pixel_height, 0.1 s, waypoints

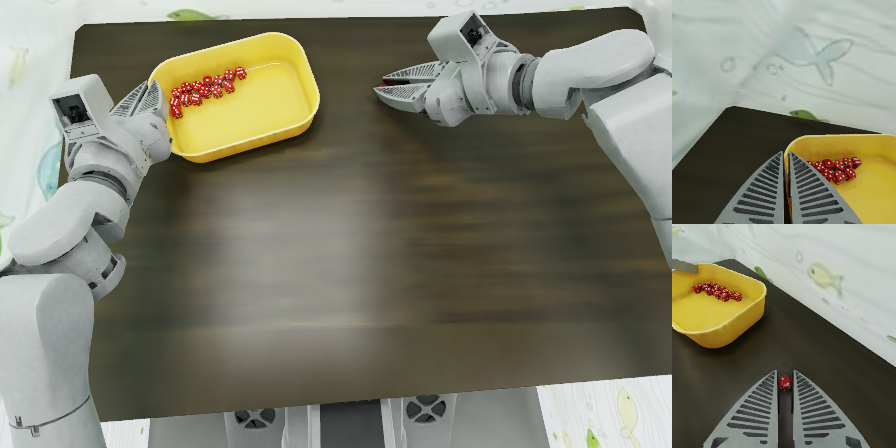R 99 612 392, -57 70 42, 59 0 81, 17. L -263 586 365, -6 52 85, 97 -15 16, 5. Camera 640, 3 97 26, 100 -3 0

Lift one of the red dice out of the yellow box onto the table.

R387091021500499499487 L151090053500500500495
